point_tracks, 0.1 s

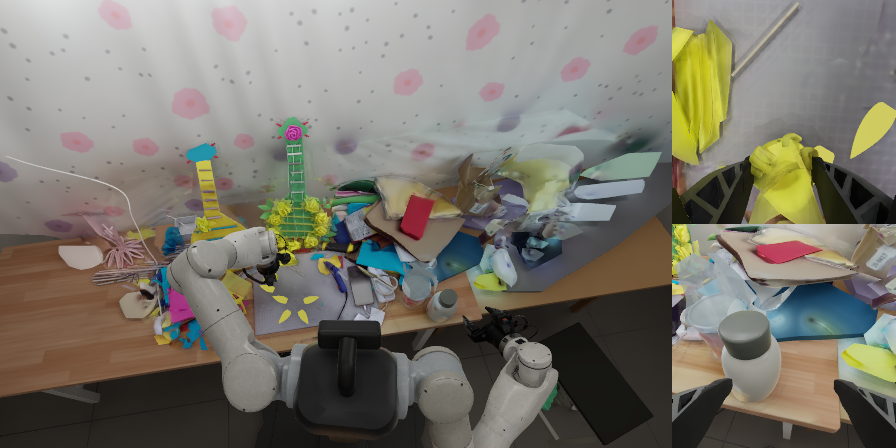R 445 290 1202, -28 -33 90, 94 -30 18, 82. L -241 193 1406, 1 53 85, 20 83 -52, 38. Camera 1331, -1 -53 -85
0: (501.7, 338.3, 1.094)
1: (462.0, 321.1, 1.192)
2: (490.1, 309.9, 1.211)
10: (265.8, 261.4, 1.304)
11: (272.0, 283.0, 1.391)
12: (270.3, 268.9, 1.421)

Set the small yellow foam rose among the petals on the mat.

10: (272.8, 268.4, 1.290)
11: (278.6, 288.7, 1.379)
12: (277.0, 276.5, 1.404)
